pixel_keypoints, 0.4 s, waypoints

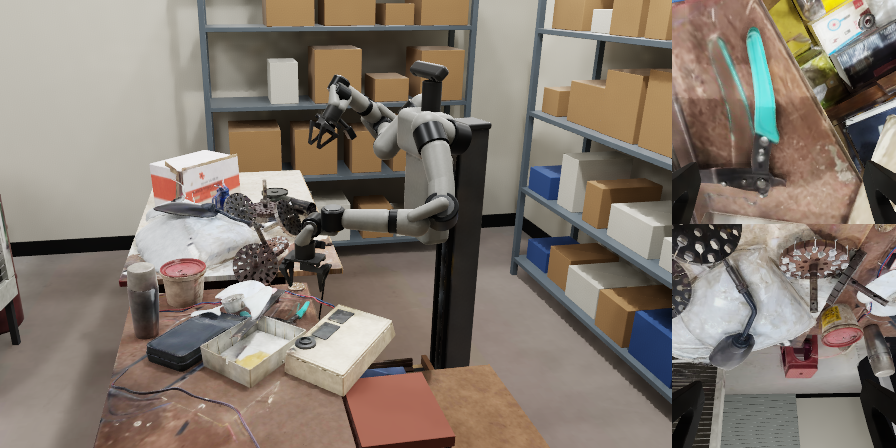R -68 -270 2080, -51 86 7, 34 27 -90, 89. L -85 173 1759, 1 93 37, 94 12 -32, 89. Camera 820, 0 -94 -34

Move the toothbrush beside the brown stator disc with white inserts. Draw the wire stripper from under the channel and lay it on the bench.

R476382481464432485475439484 L468531507486593505452585506
